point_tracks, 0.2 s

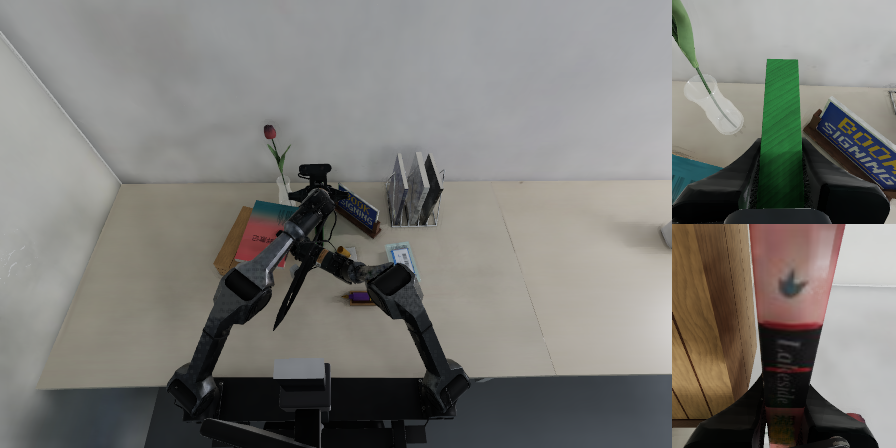R -163 38 1050, -87 -44 24, 3 -52 -85, 17. L -52 -95 1039, -5 -22 97, 100 -2 5, 26. Camera 1043, 1 -53 -85
0: (315.8, 254.9, 1.021)
1: (282.5, 239.6, 1.066)
2: (281.2, 233.6, 1.035)
10: (318.7, 197.9, 0.922)
11: (326.1, 192.0, 1.040)
12: (310.7, 192.2, 1.038)

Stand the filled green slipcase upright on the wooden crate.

0: (315.8, 254.9, 1.021)
1: (282.2, 238.2, 1.059)
2: (281.5, 235.0, 1.042)
10: (317.8, 196.8, 0.914)
11: (321.4, 190.5, 1.031)
12: (314.6, 190.6, 1.030)
